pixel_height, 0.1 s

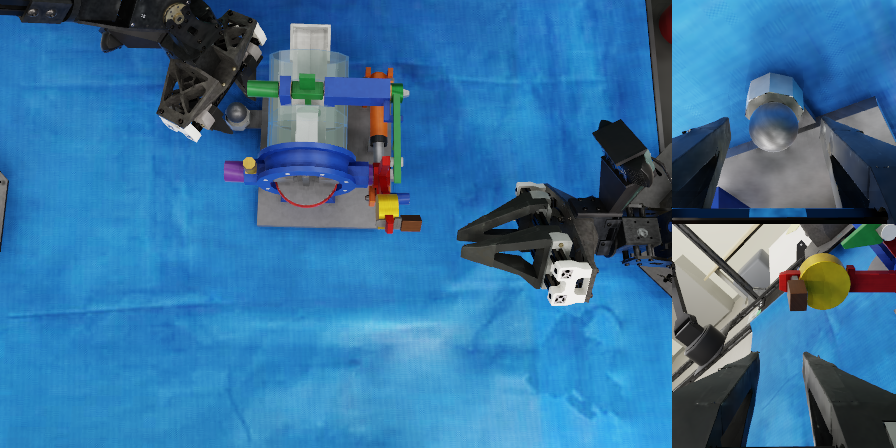R 152 646 121, -100 -1 -2, -2 68 73, 19. L -105 778 310, 22 97 -14, 51 0 86, 43. Camera 809, 2 98 21, 100 -2 0

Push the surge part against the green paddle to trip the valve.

R472241164500500500499 L236110031500500500496
